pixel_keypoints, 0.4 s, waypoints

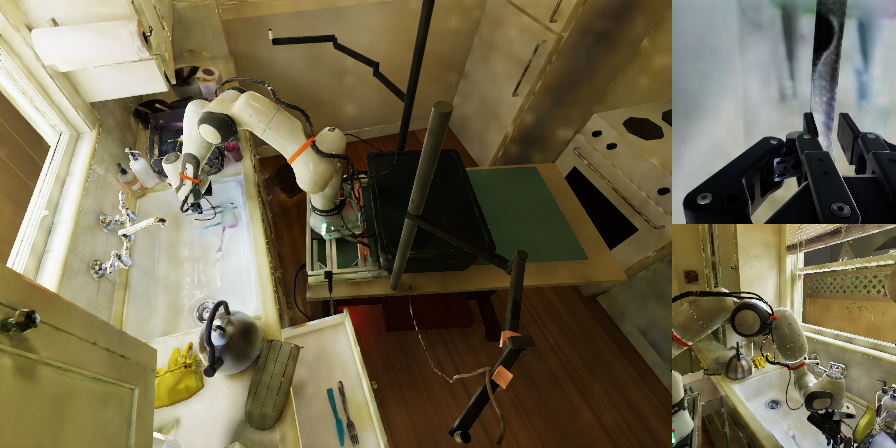R -652 -67 1511, -3 56 83, 27 80 -53, 23. Camera 1273, 0 -58 -81

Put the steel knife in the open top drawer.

R355453488365475485365479493
